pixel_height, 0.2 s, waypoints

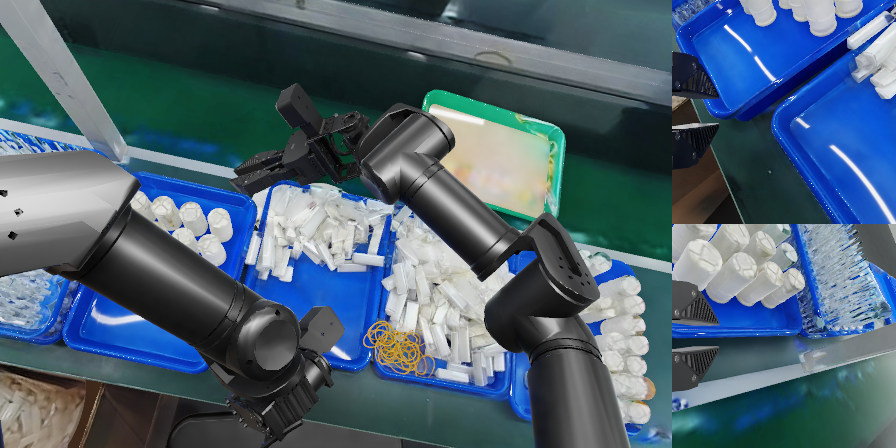R -88 814 380, -79 62 -3, 21 30 93, 21. L -90 790 51, -47 87 16, 56 43 -71, 25. Camera 907, 10 93 34, 99 -10 0

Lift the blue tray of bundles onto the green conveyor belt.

R238180098499499502499 L225367116500500500499
